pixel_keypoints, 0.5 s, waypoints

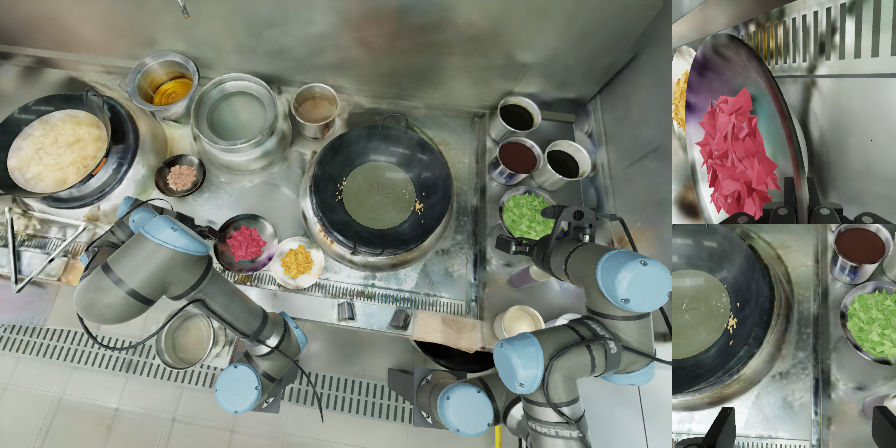R 409 37 759, 4 -15 99, 100 9 -3, 88. L -406 54 1213, 72 35 60, -68 15 72, 8. Camera 1207, 0 -35 -94

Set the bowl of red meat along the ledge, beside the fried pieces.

L354507507387524503389524509
